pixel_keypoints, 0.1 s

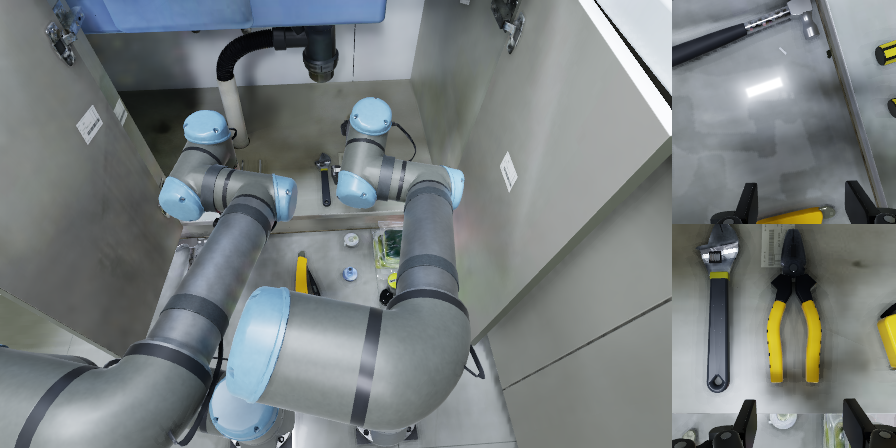R 57 -101 1012, -2 29 96, 100 -6 4, 60. L -238 -1 955, -4 54 84, 23 -81 53, 60. Camera 1007, 0 -55 -84

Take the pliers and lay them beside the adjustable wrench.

done
